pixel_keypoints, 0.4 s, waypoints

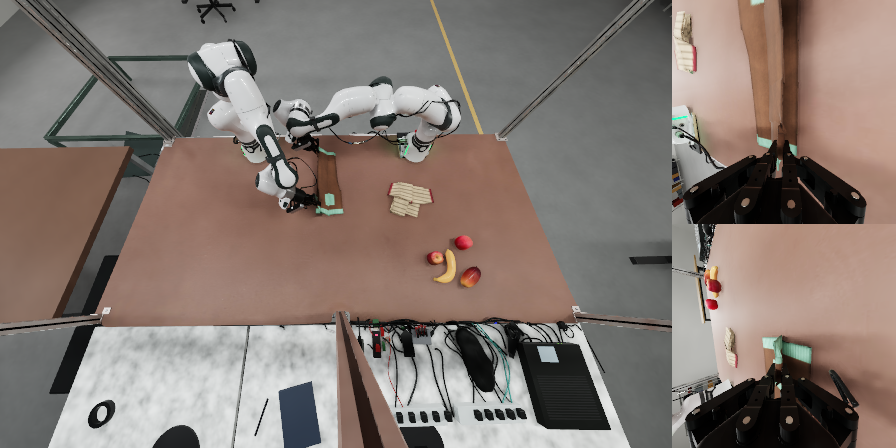R -103 -116 1080, 71 24 66, -71 25 66, 12. L -122 -467 1210, 47 30 83, -88 16 44, 12. Camera 1040, 0 -35 -94

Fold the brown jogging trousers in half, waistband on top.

R465459499483469505481470494 L470373499480392495482391502
